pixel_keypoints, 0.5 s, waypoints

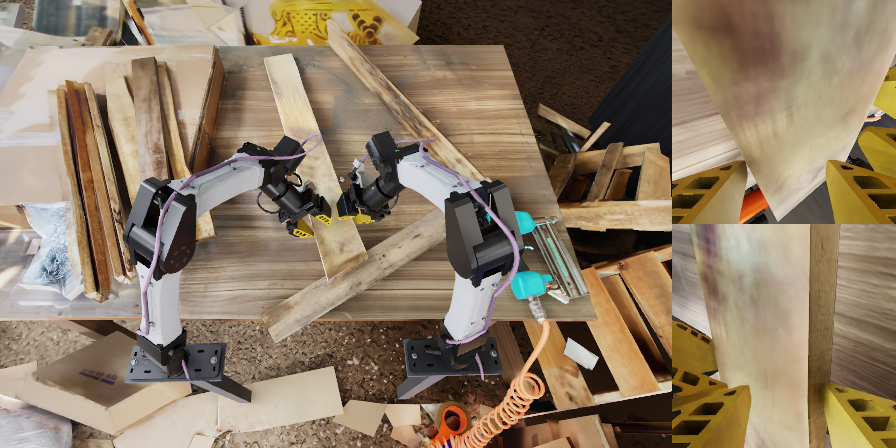R 33 -17 926, -58 48 66, 79 15 59, 44. L -42 6 913, 61 59 52, 79 -48 -38, 49. Camera 903, -1 -50 -87

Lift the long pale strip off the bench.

R542460529502496527519501522 L452463529495498529476515528
